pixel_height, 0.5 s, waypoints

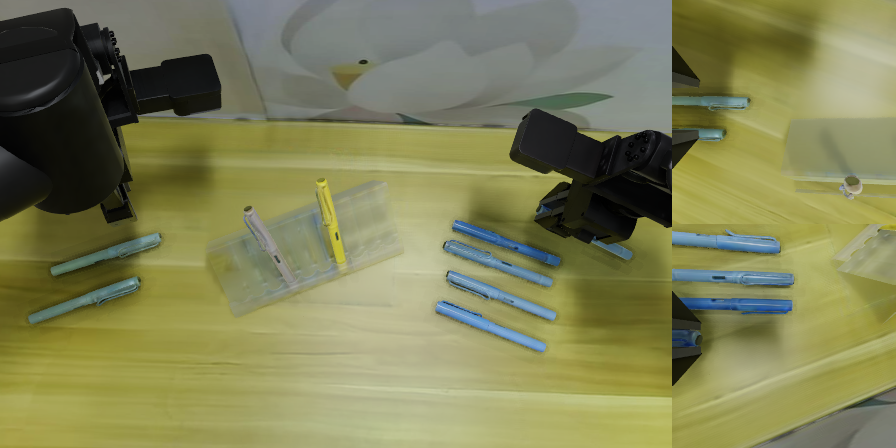R 246 773 220, -24 97 10, 35 -1 94, 13. L -230 718 219, -2 97 -26, 32 -24 -92, 33. Camera 839, 0 97 26, 100 0 0

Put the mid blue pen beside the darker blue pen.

R543224022499500499520 L119200121500500500501
